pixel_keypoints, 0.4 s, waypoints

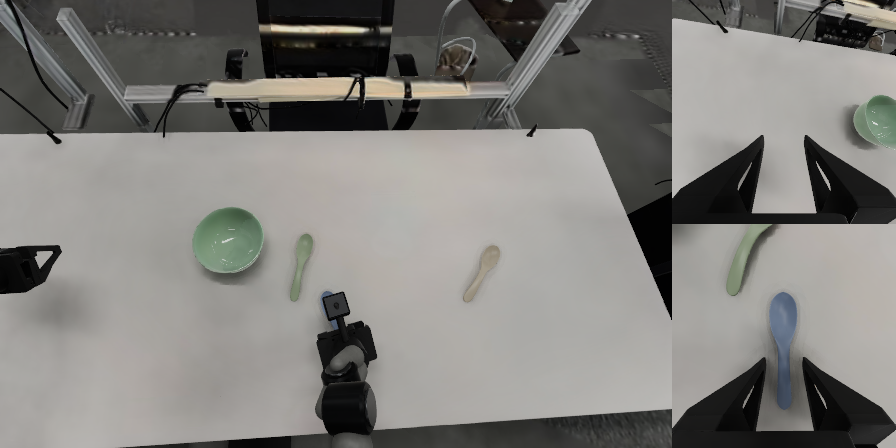R 6 226 713, -17 -6 98, 95 -26 15, 45. L -531 51 617, 7 -33 94, 99 -8 -11, 49. Base. Camera 772, 4 -39 -92

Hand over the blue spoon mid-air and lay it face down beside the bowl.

R515693518498658520508653511 L141592500226540499190544500 B500500500
